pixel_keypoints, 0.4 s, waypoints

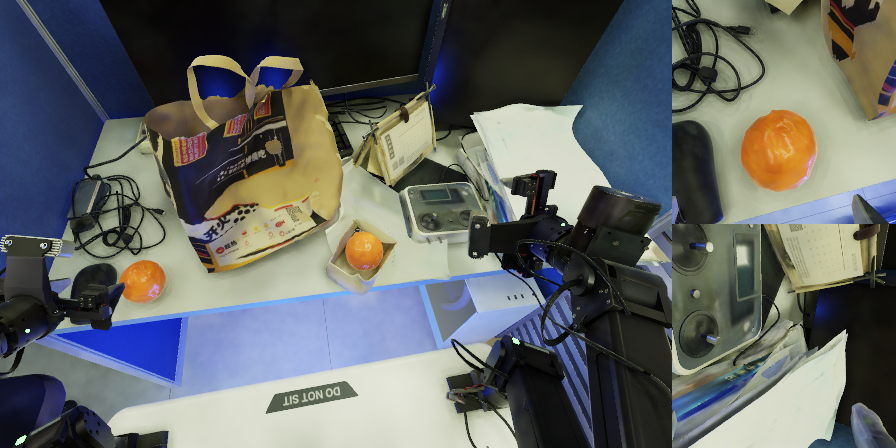R 282 -26 545, -12 -41 90, -8 -90 -42, 87. L -377 96 503, 6 -24 97, 100 7 -5, 86. Camera 617, 0 -55 -83

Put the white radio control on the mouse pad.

R719532507662526503670443515 L176657500290597500222589500
